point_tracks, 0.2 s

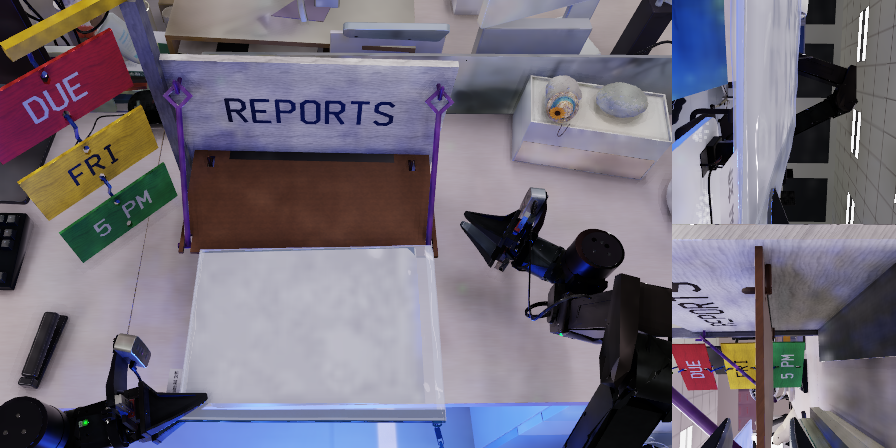R 210 -2 895, -85 -46 27, 0 50 86, 27. L -169 218 698, 96 -22 15, 2 -50 -86, 7. Camera 899, 3 -50 -87
0: (541.2, 258.8, 0.863)
1: (472.4, 214.9, 0.875)
2: (466.4, 230.0, 0.916)
10: (98.3, 428.2, 0.680)
11: (196.4, 399.0, 0.686)
12: (200.6, 404.2, 0.709)

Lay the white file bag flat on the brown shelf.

0: (541.2, 258.7, 0.863)
1: (472.5, 214.6, 0.875)
2: (466.3, 230.1, 0.916)
10: (98.2, 428.2, 0.680)
11: (196.9, 399.8, 0.689)
12: (200.1, 403.5, 0.706)
